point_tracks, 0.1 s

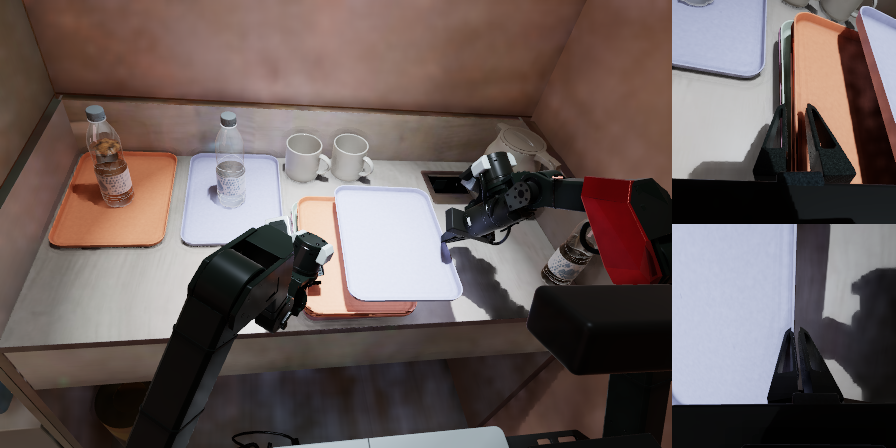R 228 28 885, -44 34 83, 89 24 38, 2. L -74 54 855, -4 -29 95, 98 -20 -2, 17. Camera 719, 14 -69 -71
0: (489.3, 217.0, 0.785)
1: (442.1, 236.5, 0.881)
2: (450.6, 238.9, 0.889)
10: (296.0, 275.9, 0.741)
11: (308.0, 249.4, 0.855)
12: (289.8, 253.1, 0.856)

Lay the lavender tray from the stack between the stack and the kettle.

0: (489.3, 217.0, 0.785)
1: (442.5, 236.5, 0.881)
2: (450.2, 238.7, 0.889)
10: (295.8, 274.7, 0.744)
11: (307.7, 248.3, 0.858)
12: (290.5, 251.7, 0.859)
